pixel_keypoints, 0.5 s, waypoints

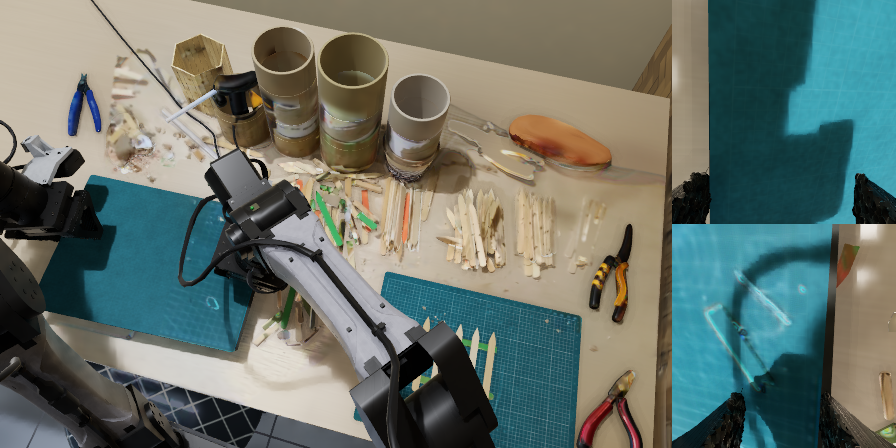R -131 69 793, -32 34 89, 92 34 20, 41. L -377 12 799, 28 41 87, 96 -4 -28, 70. Camera 802, 0 -40 -91

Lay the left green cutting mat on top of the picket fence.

R415517461372536462411555469 L183460490278514481232523488
